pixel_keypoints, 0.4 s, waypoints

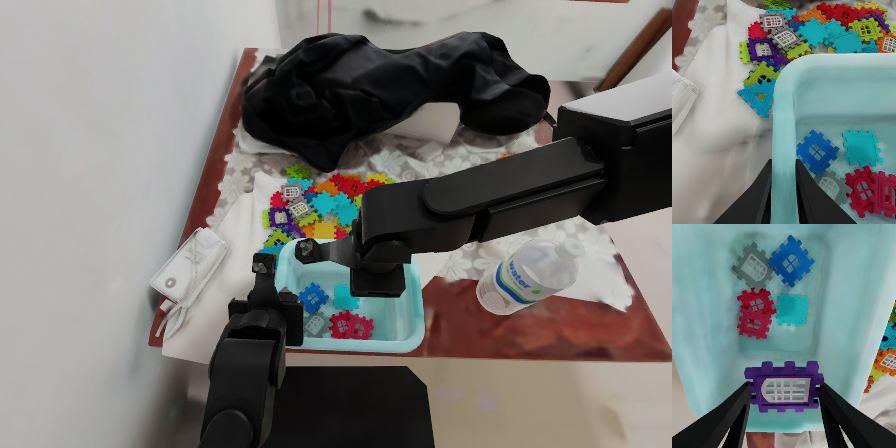R 51 82 467, -3 50 87, 1 -87 50, 52. L -94 115 496, 2 -26 97, 100 4 -1, 16. Base. Camera 609, 1 -50 -87

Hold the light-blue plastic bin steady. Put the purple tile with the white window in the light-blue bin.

R547556588534628573534570564 L425671500452604500435602500 B500500500
